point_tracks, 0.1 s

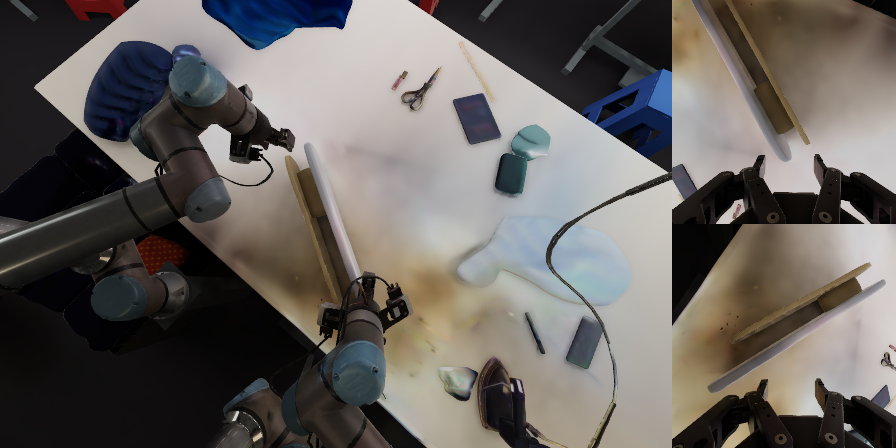R 73 166 696, 14 -17 98, 16 -97 -19, 63. L -154 -207 741, 24 6 97, -96 -15 25, 64. Camera 974, 0 -21 -98
0: (363.4, 313.9, 0.579)
1: (362.3, 305.9, 0.704)
2: (368.4, 275.1, 0.688)
10: (254.6, 128.0, 0.625)
11: (264.0, 144.7, 0.751)
12: (292.8, 147.3, 0.730)

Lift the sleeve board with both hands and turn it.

0: (352.7, 295.9, 0.636)
1: (345.5, 287.8, 0.763)
2: (362.6, 263.8, 0.745)
10: (280.9, 127.7, 0.679)
11: (284.9, 151.0, 0.804)
12: (312.8, 147.1, 0.785)
